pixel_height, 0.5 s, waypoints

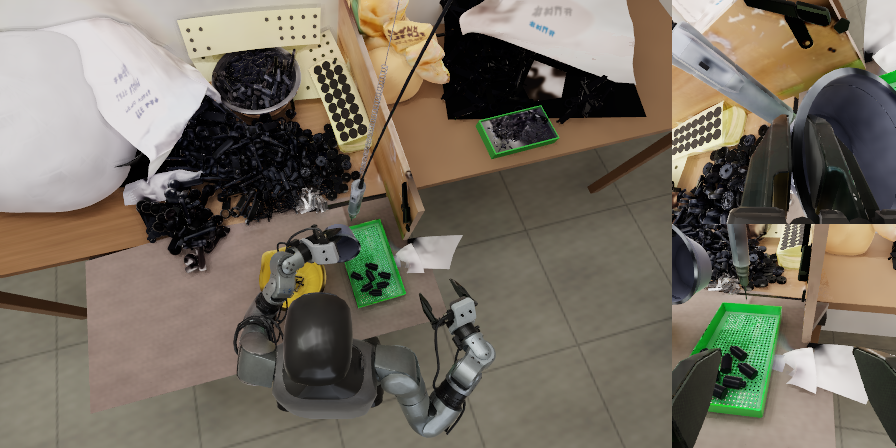R 266 913 153, -39 29 88, 92 3 40, 82. L 20 902 297, 76 34 56, 27 61 -74, 8. Camera 1108, 1 94 34, 100 -1 0

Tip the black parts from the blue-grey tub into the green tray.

L312235215482493486492
